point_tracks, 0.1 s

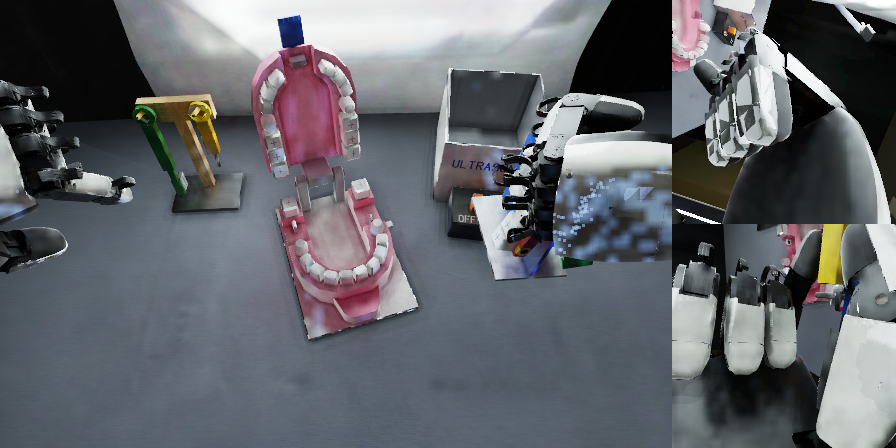R 194 -62 371, 2 -8 100, 100 -8 -3, 13, tips 39 91 67, 40 53 73, 25 72 4, 39 72 -9, 54 69 -26. L -220 -8 365, 44 53 73, 84 -53 -12, 54, tips 28 -109 71, 31 -32 74, 17 -69 6, 32 -69 -7, 46 -70 -20. Camera 485, -5 -59 -81
0: (654.6, 136.1, 0.251)
1: (535.8, 155.6, 0.371)
2: (573.8, 152.3, 0.370)
3: (0.039, 0.091, 0.067)
4: (0.040, 0.053, 0.073)
5: (0.025, 0.072, 0.004)
6: (0.039, 0.072, -0.009)
7: (0.054, 0.069, -0.026)
10: (-74.5, 116.0, 0.278)
11: (116.6, 191.9, 0.361)
12: (51.5, 236.9, 0.370)
13: (0.028, -0.109, 0.071)
14: (0.031, -0.032, 0.074)
15: (0.017, -0.069, 0.006)
16: (0.032, -0.069, -0.007)
17: (0.046, -0.070, -0.020)

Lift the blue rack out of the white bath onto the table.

0: (653.6, 185.2, 0.252)
1: (539.6, 189.0, 0.372)
2: (562.1, 187.0, 0.372)
10: (-74.6, 116.3, 0.278)
11: (118.6, 190.7, 0.361)
12: (49.3, 238.5, 0.370)
14: (0.031, -0.033, 0.074)
